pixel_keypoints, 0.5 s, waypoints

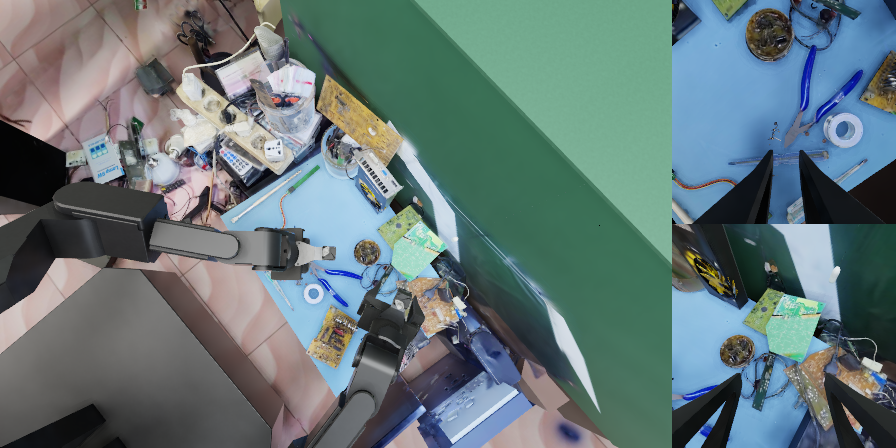R 122 142 793, 32 -57 75, 92 38 -10, 72. L -64 73 847, 37 16 92, -3 99 -16, 22. Camera 933, 0 -16 -99

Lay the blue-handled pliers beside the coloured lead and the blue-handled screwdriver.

R556714466542625467581641474 L469559523491582521492550522
